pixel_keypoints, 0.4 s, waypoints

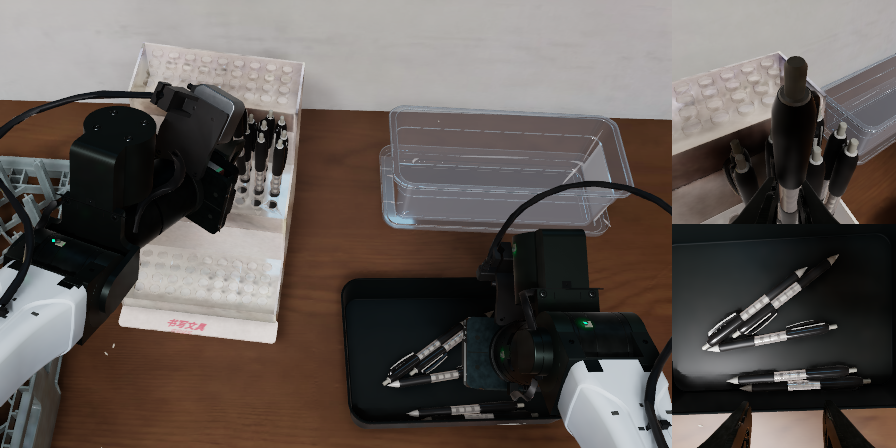R 163 137 799, -10 18 98, 99 5 10, 33. L -104 -78 772, 48 -47 74, 83 52 -21, 9. Camera 879, 9 -54 -84

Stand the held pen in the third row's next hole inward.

R687562664637593642674639623 L329480548408421551393408548
